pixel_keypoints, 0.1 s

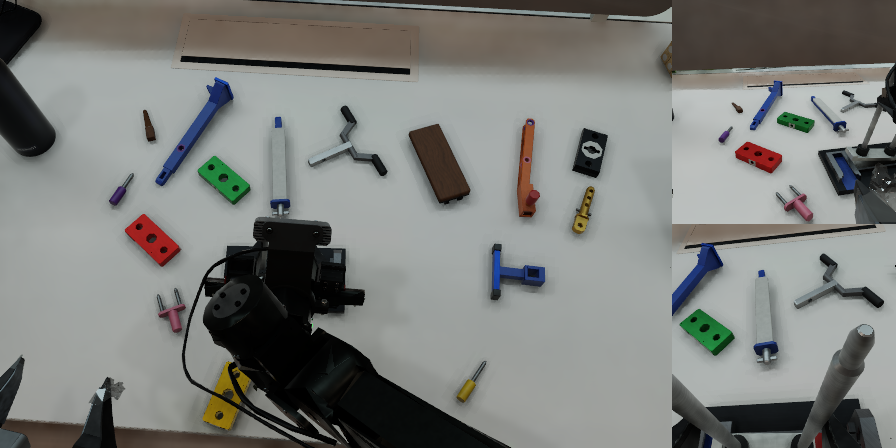R -58 30 695, -4 -58 81, 99 9 11, 60. L -271 154 585, 21 -86 46, 98 18 -11, 89. Camera 765, 0 -42 -91

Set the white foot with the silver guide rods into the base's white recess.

R453650506439540509472544502 L170894500
